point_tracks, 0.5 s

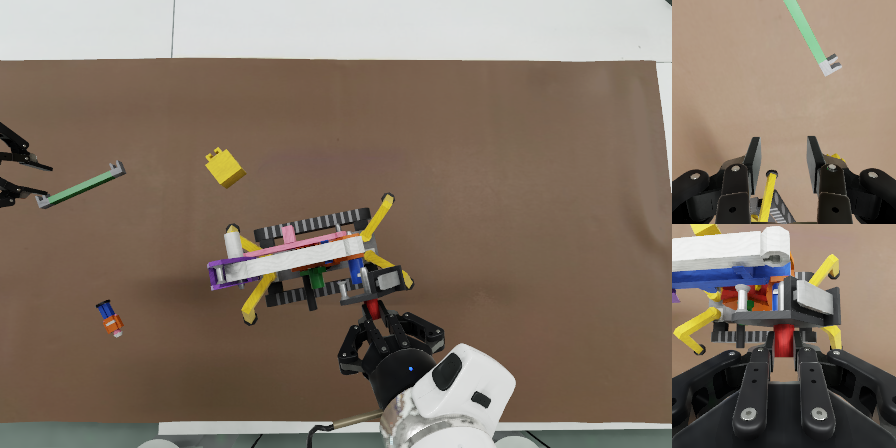R 54 125 485, -18 -35 92, 97 -19 11, 20. L -488 -73 564, 24 15 96, 13 -98 12, 38. Camera 748, 0 -11 -99
0: (405.1, 377.8, 0.374)
1: (360.6, 315.9, 0.482)
2: (387.9, 309.5, 0.487)
10: (-58.9, 154.5, 0.449)
11: (43.5, 162.5, 0.568)
12: (35.2, 196.7, 0.561)

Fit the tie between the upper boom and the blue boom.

0: (396.4, 372.3, 0.373)
1: (360.9, 308.1, 0.481)
2: (374.7, 304.8, 0.483)
10: (-33.5, 155.6, 0.503)
11: (43.3, 162.3, 0.625)
12: (44.8, 192.7, 0.617)
